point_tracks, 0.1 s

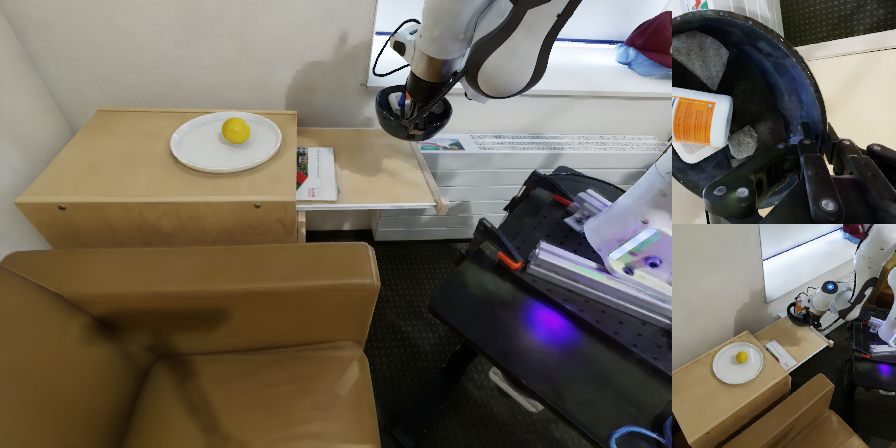R 171 -211 729, -2 42 91, -12 90 -42, 10. Camera 654, 6 -69 -72
0: (426.0, 88.0, 0.620)
1: (411.6, 125.5, 0.735)
2: (411.3, 135.9, 0.723)

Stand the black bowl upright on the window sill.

0: (424.6, 87.8, 0.621)
1: (410.2, 127.0, 0.734)
2: (410.0, 133.9, 0.725)
